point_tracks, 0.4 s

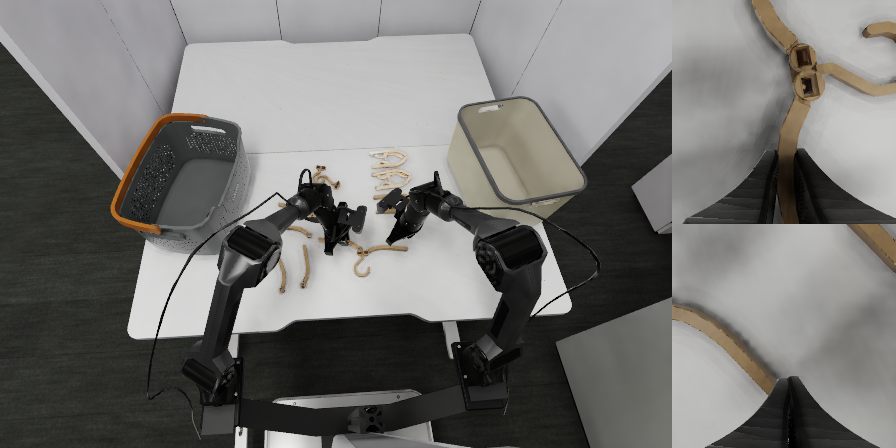R 188 27 1047, -9 42 90, 72 -60 34, 0. L 25 48 1072, 33 54 78, -26 84 -47, 10. Camera 993, 0 -48 -88
0: (414.3, 214.9, 0.938)
1: (400.2, 235.8, 1.043)
2: (404.9, 231.5, 1.050)
10: (330.7, 217.8, 0.979)
11: (343.4, 245.3, 1.064)
12: (346.0, 236.3, 1.079)

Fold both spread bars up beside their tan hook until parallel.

0: (414.2, 214.9, 0.938)
1: (400.1, 235.9, 1.043)
2: (404.9, 231.6, 1.050)
10: (331.3, 220.0, 0.984)
11: (344.1, 245.9, 1.072)
12: (345.9, 240.0, 1.082)
